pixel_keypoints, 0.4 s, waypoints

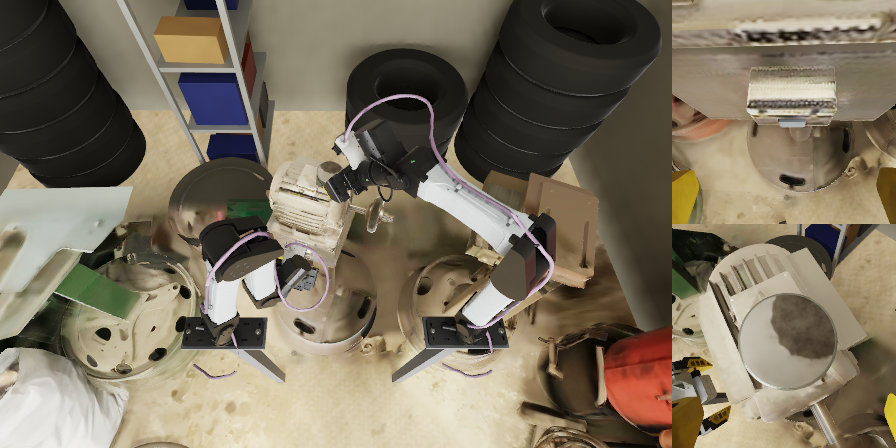R 23 -117 857, -51 -6 86, 70 -60 38, 94. L -121 123 1075, 16 -26 95, 96 28 -8, 94. Camera 2120, 1 -48 -87

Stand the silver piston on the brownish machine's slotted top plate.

R537418495490442494522402494 L449585500479570500442552500
